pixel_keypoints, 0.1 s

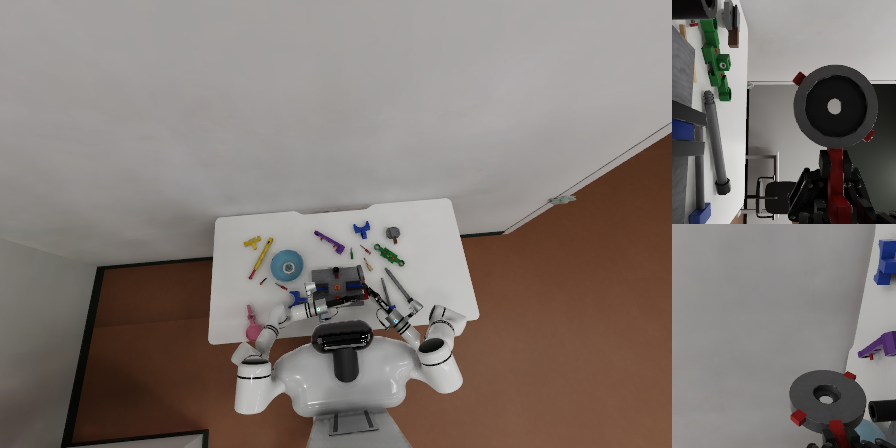R 118 256 1207, -68 -68 27, 1 36 93, 12. L 96 292 1192, 97 -21 8, 0 -37 -93, 30. Camera 1396, -1 -36 -93

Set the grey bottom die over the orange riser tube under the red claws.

R550628500529593505529595495 L495620499524609511523609488
